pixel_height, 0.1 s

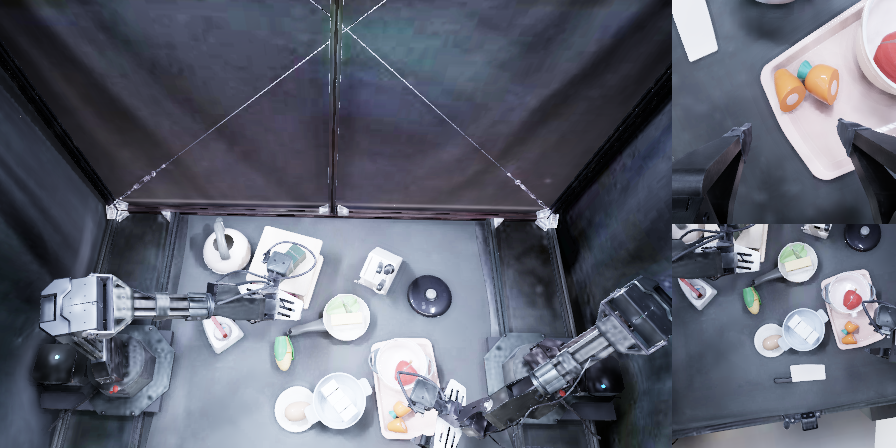R 199 1163 106, -49 87 2, 38 20 90, 67. L -122 1172 379, 10 92 38, -96 -1 28, 46. Camera 1242, 2 89 45, 100 -2 0

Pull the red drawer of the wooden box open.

R420423079500500500500 L275302059500500501499
